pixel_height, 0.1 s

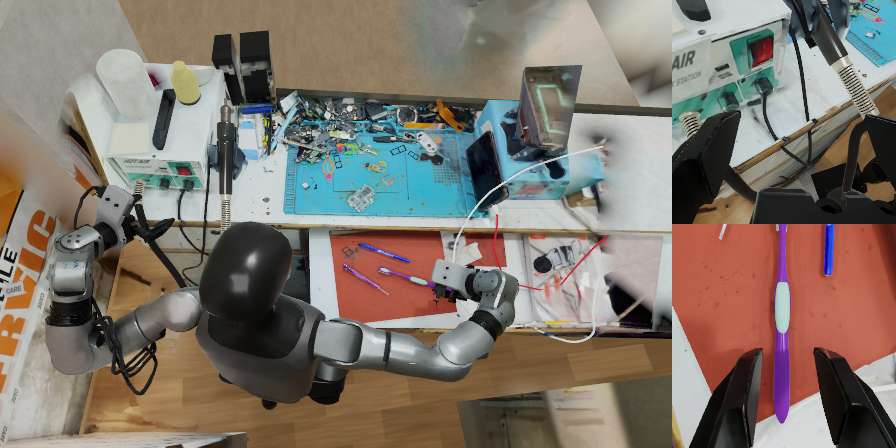R 235 976 205, -47 85 22, 32 -6 94, 31. L -360 815 316, 46 59 66, 83 -1 -56, 82. Camera 1021, 0 94 33, 100 0 0

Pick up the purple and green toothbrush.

R445287044499499494501 L154210206
